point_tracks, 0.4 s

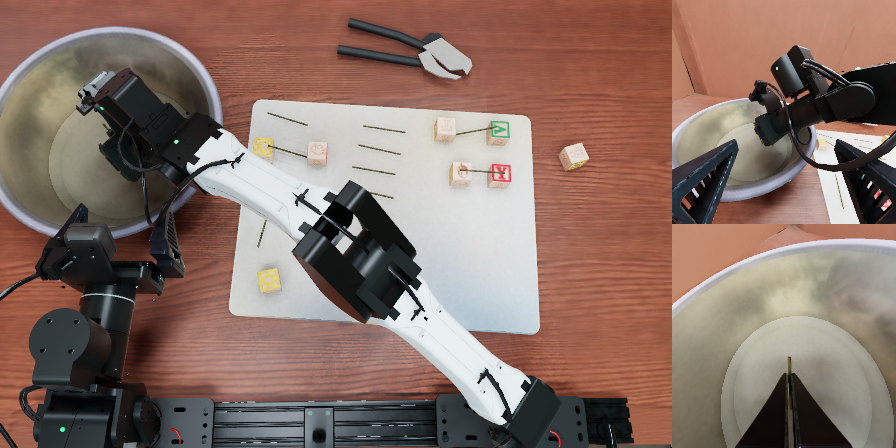R -321 -125 862, -66 -13 74, 58 -71 39, 3. L -256 -9 702, 3 -92 39, 100 0 -8, 100. Camera 856, 1 -31 -95
0: (154.4, 141.8, 0.773)
1: (114.6, 145.3, 0.858)
2: (126.0, 135.1, 0.867)
10: (106.3, 313.3, 0.655)
11: (172.9, 216.1, 0.698)
12: (76.6, 216.4, 0.707)

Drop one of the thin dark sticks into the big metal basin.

0: (152.2, 138.0, 0.763)
1: (106.6, 145.1, 0.844)
2: (129.1, 123.2, 0.860)
10: (107.7, 312.4, 0.651)
11: (159.1, 216.3, 0.700)
12: (94.5, 216.8, 0.705)
